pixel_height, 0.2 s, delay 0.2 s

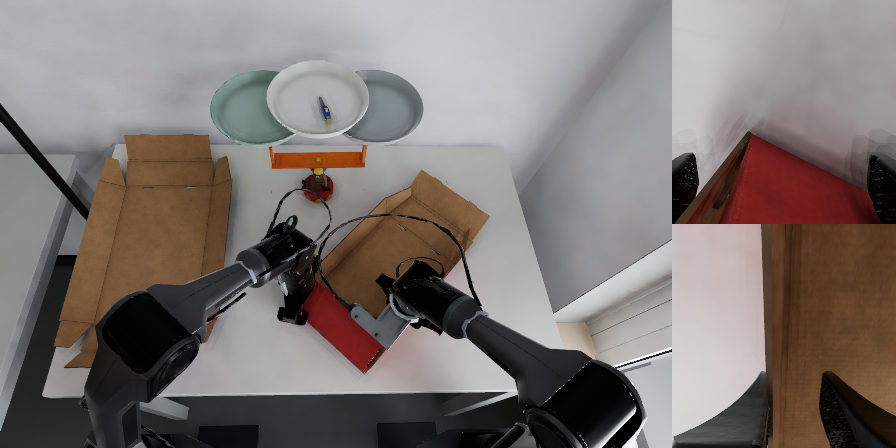R 170 794 255, 19 97 17, -73 3 68, 29. L -37 826 285, 6 100 -6, 20 4 98, 94. Camera 850, 3 87 48, 100 -3 0

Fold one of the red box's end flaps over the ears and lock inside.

R413301100503500502501 L306294029505501498501
